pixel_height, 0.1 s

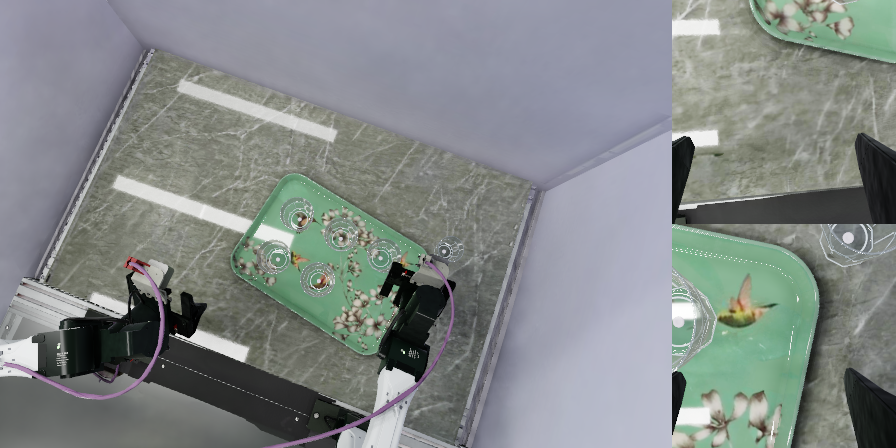R 181 998 38, 25 66 71, 95 0 -33, 86. L -313 906 -3, 37 71 59, 92 -20 -34, 86. Camera 1121, 0 99 17, 100 0 0

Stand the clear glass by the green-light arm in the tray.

R428275124501511500501 L184298216
